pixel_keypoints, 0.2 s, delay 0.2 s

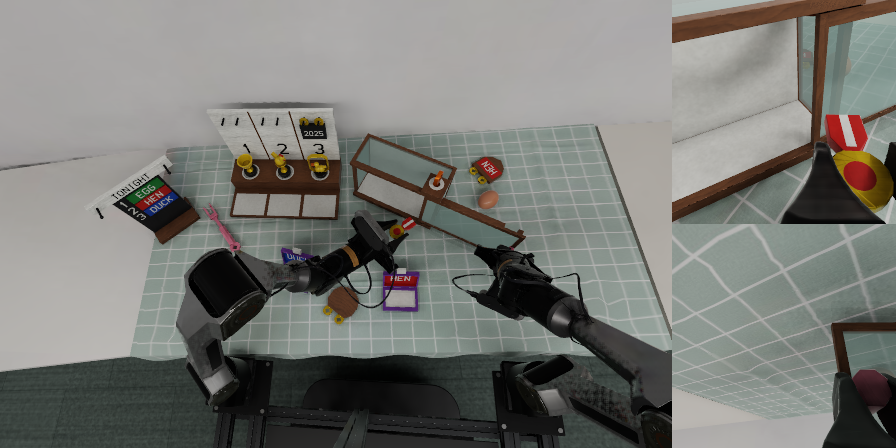R 369 72 766, 35 -14 92, -87 -42 27, 20. L 139 15 808, 80 -40 45, 56 77 -32, 33. Camera 850, -9 -40 -91

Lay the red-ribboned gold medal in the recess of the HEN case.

R677572500675553503666547497 L508584463562592446561579434
